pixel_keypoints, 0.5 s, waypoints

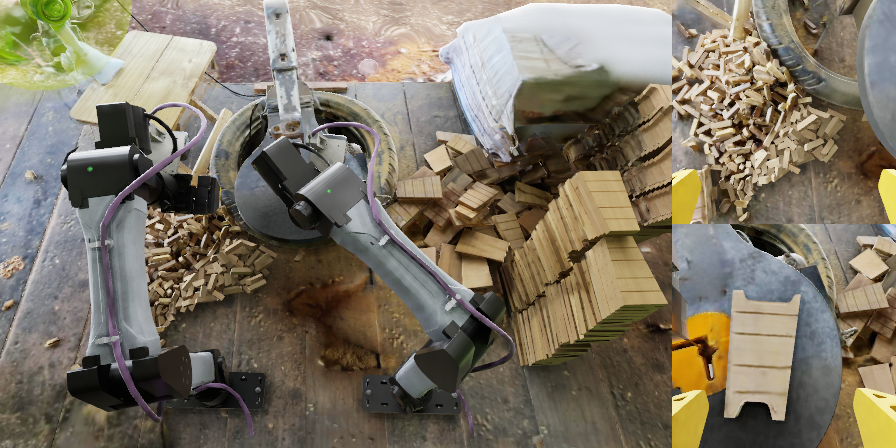R -12 -64 740, 13 -24 96, 99 13 -10, 78. L -273 -50 724, 1 3 100, 100 6 -1, 93. Camera 928, 2 -50 -87

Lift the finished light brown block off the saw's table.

R469469489460435486510449487
